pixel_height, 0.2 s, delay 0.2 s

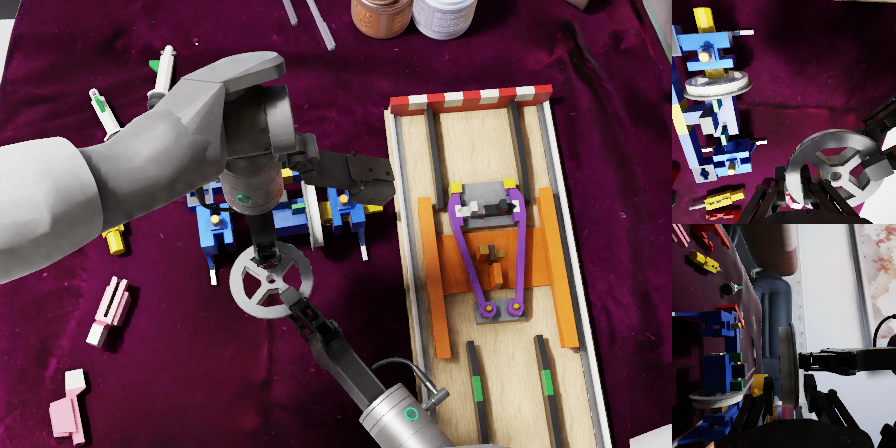R -46 921 216, -63 10 77, -1 -99 11, 28. L -75 925 280, 1 99 -12, 17 -12 -98, 14. Camera 1113, 0 95 32, 100 0 0

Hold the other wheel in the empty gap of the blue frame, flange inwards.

R292304191500500500496 L267248188500500500486
